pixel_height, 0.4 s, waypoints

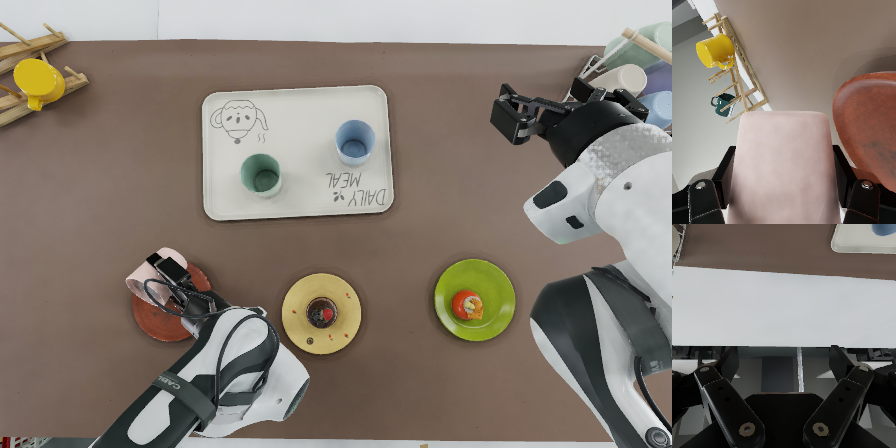R 251 505 232, -8 67 74, -100 -2 -9, 87. L -312 782 14, -76 34 56, -3 83 -55, 69. Camera 862, 1 99 12, 100 -1 0

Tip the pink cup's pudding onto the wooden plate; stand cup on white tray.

R538088357500500500501 L156266086502500497460
